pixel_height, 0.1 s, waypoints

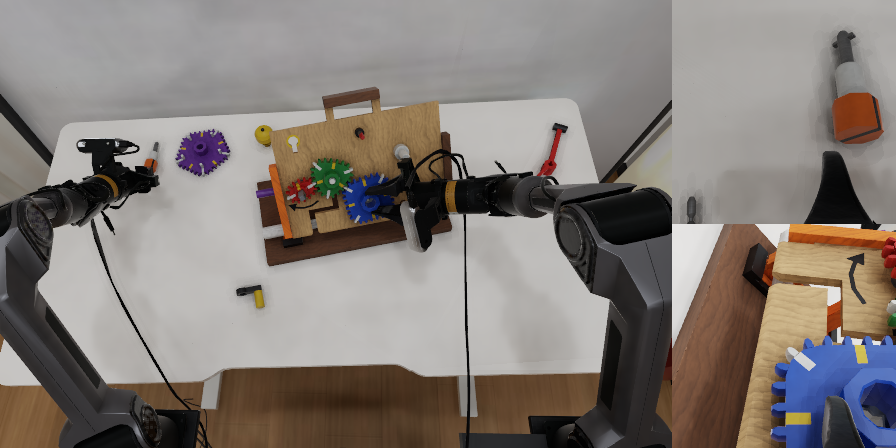R 28 738 380, -88 43 21, -24 -76 60, 32. L -469 814 501, 1 72 69, 100 0 -2, 44. Camera 873, -5 91 41, 100 6 0

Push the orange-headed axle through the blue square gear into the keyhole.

R375202132499499500468 L138173059
